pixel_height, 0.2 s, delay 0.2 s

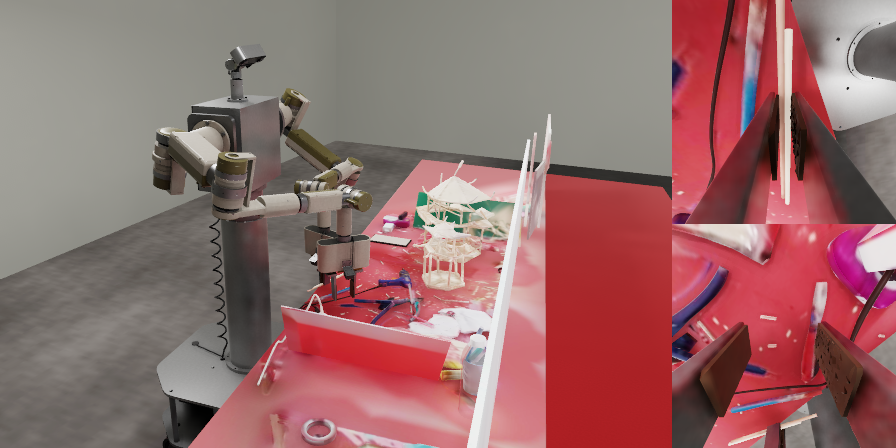R 21 769 1522, 0 100 0, -94 0 -34, 47. L -36 820 1721, 0 100 -1, -74 1 67, 7. Camera 866, 0 34 94, 100 0 0

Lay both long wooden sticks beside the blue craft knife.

R343294097500500500499 L324289015500498500493
